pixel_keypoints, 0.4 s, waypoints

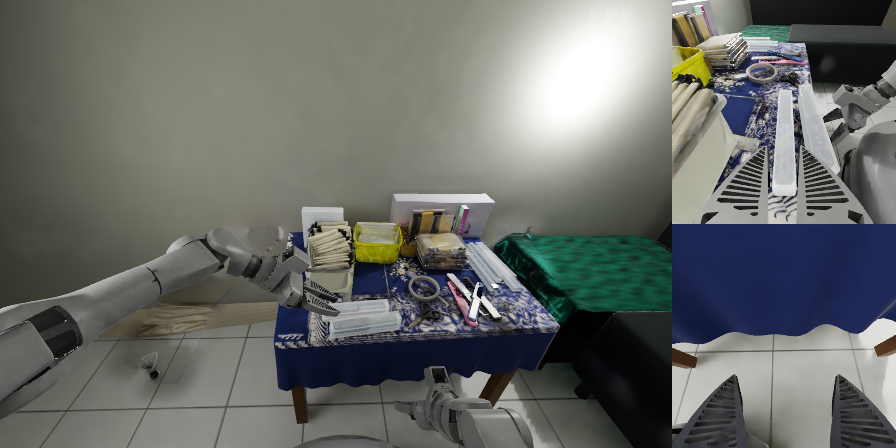R 236 518 775, -3 48 88, 100 2 3, 119. L -7 222 740, 76 49 42, 12 53 -84, 38. Base. Camera 633, 0 -85 -53

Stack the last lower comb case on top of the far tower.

R596777500 L461592490498634486495605496 B500500500
